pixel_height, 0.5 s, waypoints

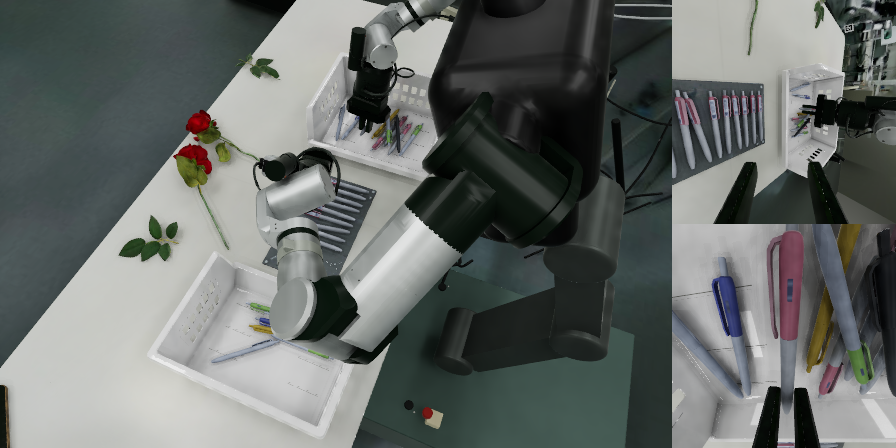R 82 957 948, -9 98 -16, 87 0 -49, 10. L -31 801 660, 14 64 75, 23 -76 61, 44. Camera 1007, 0 84 55, 100 0 0

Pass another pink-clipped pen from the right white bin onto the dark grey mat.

R365127051500500501490 L315164235510497502501
